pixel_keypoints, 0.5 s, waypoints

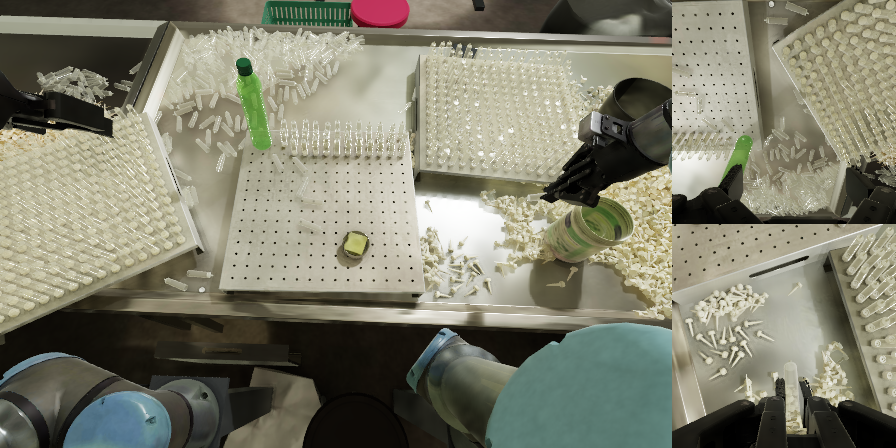R 416 -60 617, -22 34 92, 37 -84 40, 14. L -349 -129 432, 3 -5 100, -100 -3 3, 88. Camera 747, 1 -43 -90

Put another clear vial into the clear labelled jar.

R853404484790467490790455481
